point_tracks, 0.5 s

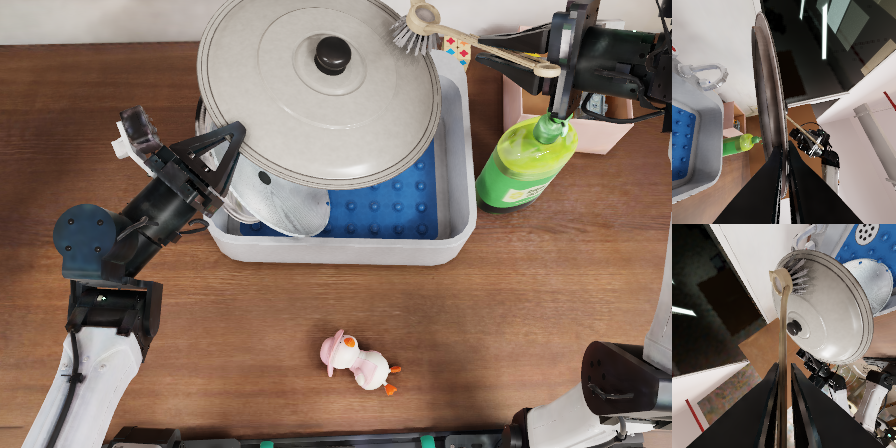R 153 -174 555, -84 -26 47, 1 87 50, 14. L -111 -99 615, 66 -74 12, 2 -14 -99, 5. Camera 894, 1 -36 -93
0: (619.6, 64.4, 0.498)
1: (491.5, 31.5, 0.547)
2: (487.2, 66.2, 0.563)
10: (159.2, 214.1, 0.600)
11: (233.6, 130.5, 0.602)
12: (237.3, 137.4, 0.627)

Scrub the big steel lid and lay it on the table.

0: (619.2, 62.0, 0.495)
1: (488.7, 35.8, 0.544)
2: (486.1, 56.5, 0.554)
10: (164.8, 217.5, 0.620)
11: (235.0, 135.6, 0.629)
12: (237.9, 141.7, 0.649)
